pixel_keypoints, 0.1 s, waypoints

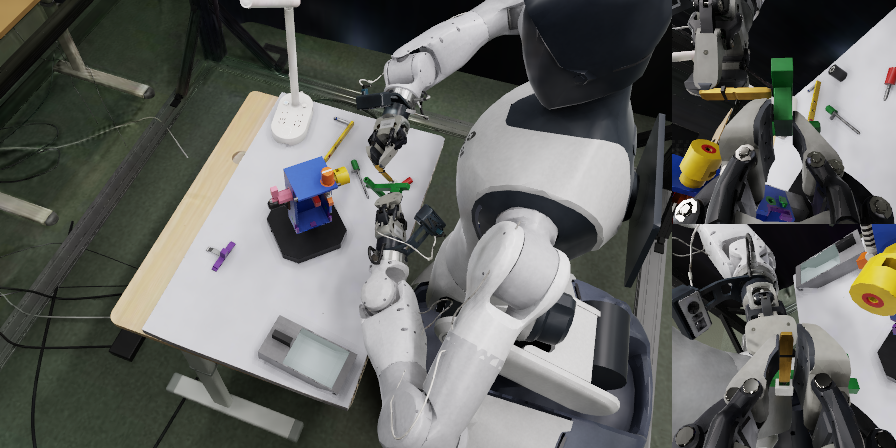R 94 -129 1261, -31 89 -34, -78 -3 63, 9. L 125 -58 1282, 10 -86 49, 57 46 68, 12. Camera 1244, 0 -54 -84

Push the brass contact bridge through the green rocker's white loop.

R559344503548412506541413501 L554533500559464497554457503
